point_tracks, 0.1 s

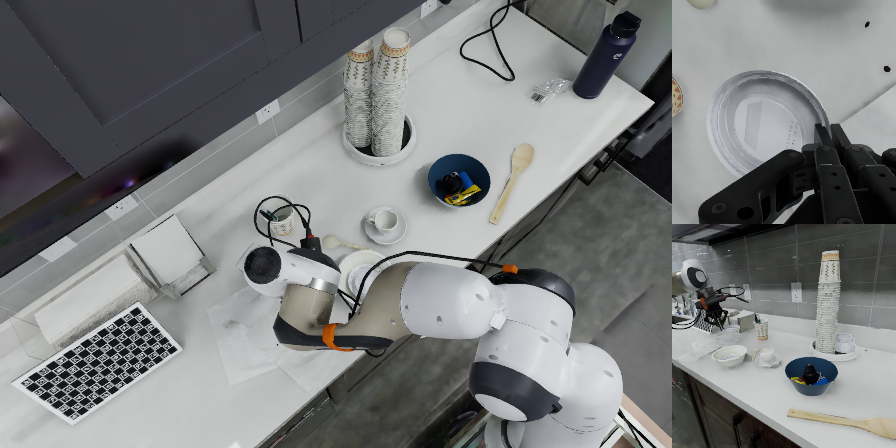R -117 152 1186, 4 23 97, 17 96 -23, 6. Camera 1241, -5 -44 -90
0: (281.2, 280.1, 1.069)
1: (287.8, 280.5, 1.189)
2: (289.3, 290.7, 1.183)

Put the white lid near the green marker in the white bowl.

0: (303.6, 281.4, 1.052)
1: (307.8, 283.1, 1.171)
2: (308.4, 291.4, 1.166)
